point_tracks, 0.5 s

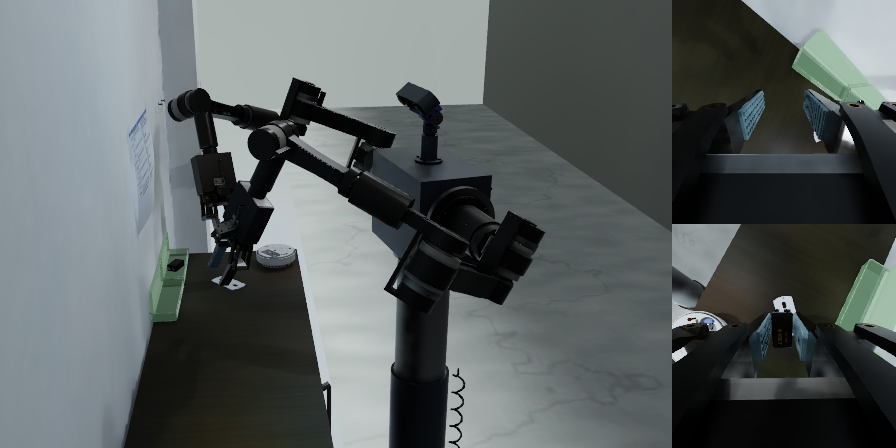R -269 31 1914, 20 98 -7, -84 13 -52, 24. L -247 101 1665, -42 78 45, -51 -62 60, 47. Base. Head 0 40. Camera 793, 0 -94 -34
0: (217.1, 189.0, 1.922)
1: (234.5, 235.4, 1.925)
2: (217.9, 238.0, 1.902)
10: (240.9, 227.3, 1.610)
11: (213.6, 261.1, 1.685)
12: (226.8, 281.8, 1.645)
base: (0.000, 0.000, 0.000)
head: (0.000, 0.697)

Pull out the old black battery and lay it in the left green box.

0: (217.1, 189.0, 1.922)
1: (232.5, 235.8, 1.922)
2: (220.0, 237.7, 1.905)
10: (240.9, 227.2, 1.611)
11: (213.5, 260.7, 1.686)
12: (227.0, 282.1, 1.644)
base: (0.020, 0.014, -0.016)
head: (0.000, 0.696)
